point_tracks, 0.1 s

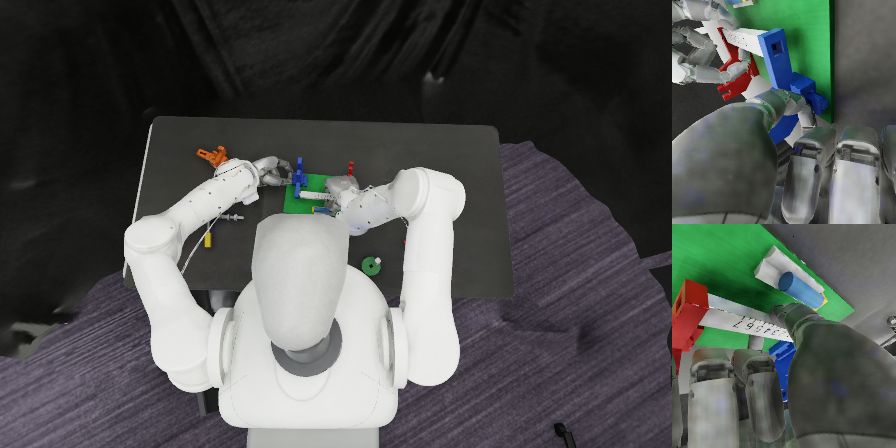R -27 -86 1297, -27 23 93, -8 96 -26, 17, tips -36 -86 194, -35 -110 193, -17 -77 100, 3 -78 93, 23 -84 83. L -141 -147 1312, 70 37 61, -19 -73 66, 0, tips -37 90 189, -37 96 189, -20 75 101, 1 77 96, 18 80 85. Camera 1240, 1 -30 -95
0: (337.8, 185.1, 1.185)
1: (327.9, 191.7, 1.302)
2: (326.9, 202.8, 1.292)
3: (-0.036, -0.086, 0.194)
4: (-0.035, -0.110, 0.193)
5: (-0.017, -0.077, 0.100)
6: (0.003, -0.078, 0.093)
7: (0.023, -0.084, 0.083)
10: (262.5, 161.3, 1.238)
11: (292.1, 176.5, 1.318)
12: (292.9, 180.5, 1.305)
13: (-0.037, 0.090, 0.189)
14: (-0.037, 0.096, 0.189)
15: (-0.020, 0.075, 0.101)
16: (0.001, 0.077, 0.096)
17: (0.018, 0.080, 0.085)

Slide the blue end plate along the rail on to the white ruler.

0: (337.7, 185.0, 1.185)
1: (327.6, 194.2, 1.299)
2: (327.1, 200.1, 1.294)
3: (-0.037, -0.085, 0.194)
10: (263.6, 161.4, 1.238)
11: (293.2, 176.8, 1.318)
12: (293.9, 180.9, 1.305)
